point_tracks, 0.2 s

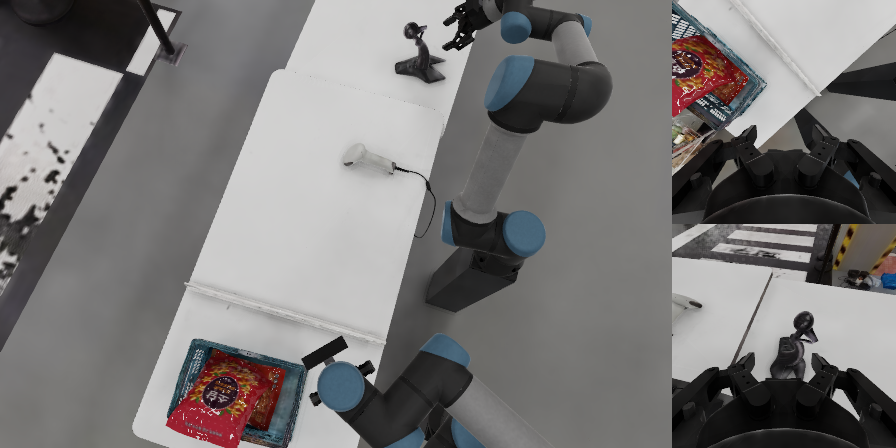R 340 -585 1507, -64 18 75, 10 -94 31, 85. L 14 346 1059, 3 29 96, 87 -47 12, 85. Camera 1425, 0 -29 -96
0: (478.9, 16.2, 1.417)
1: (445.2, 49.5, 1.490)
2: (446.3, 21.7, 1.523)
10: (341.7, 383.6, 0.945)
11: (363.4, 370.2, 1.065)
12: (321.6, 395.0, 1.053)

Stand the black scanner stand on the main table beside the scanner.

0: (475.7, 9.6, 1.456)
1: (442.9, 42.5, 1.529)
2: (444.0, 15.6, 1.562)
10: (341.7, 383.6, 0.945)
11: (363.4, 370.3, 1.066)
12: (321.6, 395.0, 1.053)
